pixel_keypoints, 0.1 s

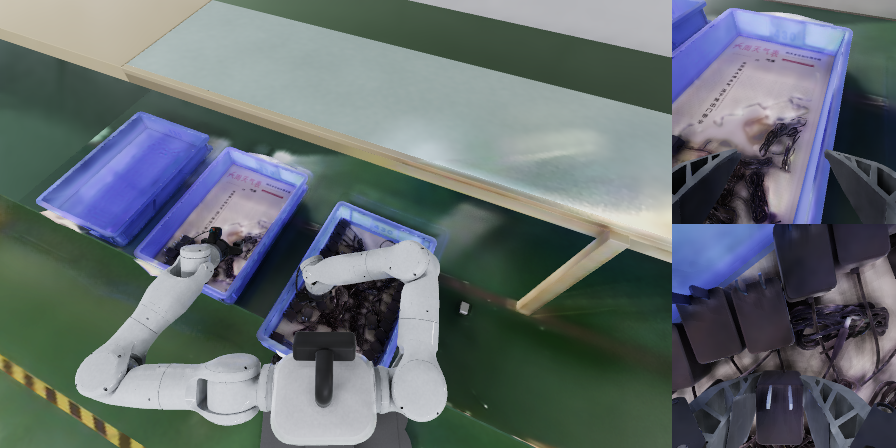R -62 283 1276, -3 49 87, 90 -37 24, 32. L -371 62 1209, 7 -20 98, 99 9 -5, 70. Camera 1251, 1 -55 -84

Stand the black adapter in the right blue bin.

R483599502475620500491609503 L380541500408528500381525500
